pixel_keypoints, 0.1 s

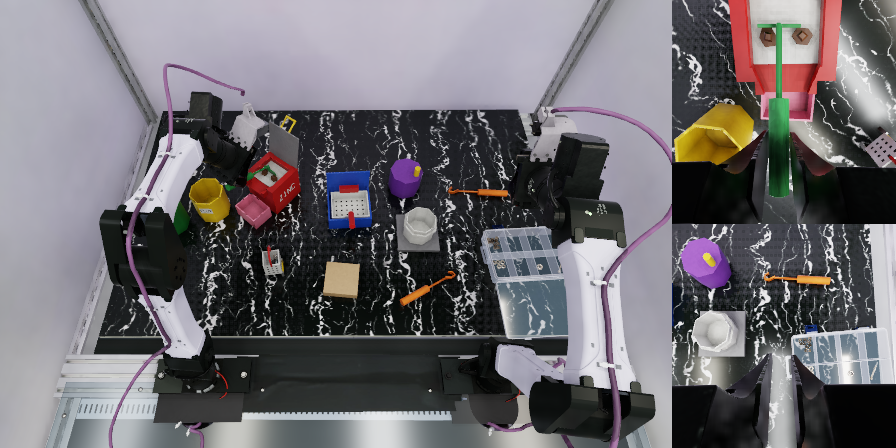R 347 -71 808, 1 -41 91, 100 -1 -1, 11. L -224 -106 991, 33 10 94, 77 55 -33, 16. Camera 952, -1 -51 -86

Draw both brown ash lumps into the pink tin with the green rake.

R707480500672445500685444500 L372422489406441494400434488
